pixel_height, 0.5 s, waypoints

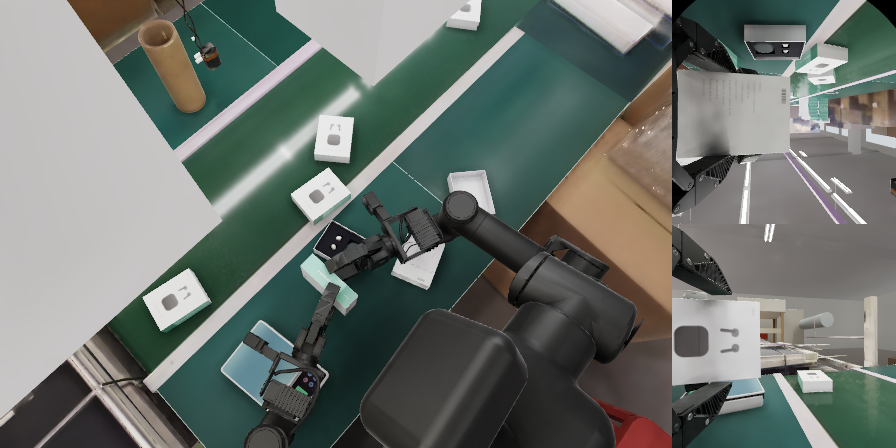R -34 902 205, -90 1 -44, 1 100 0, 108. L 1 899 192, 40 0 92, 0 -100 0, 98. Camera 1075, 0 94 34, 100 0 0

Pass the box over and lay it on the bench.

R315282175500500501491 L336285175500500500496
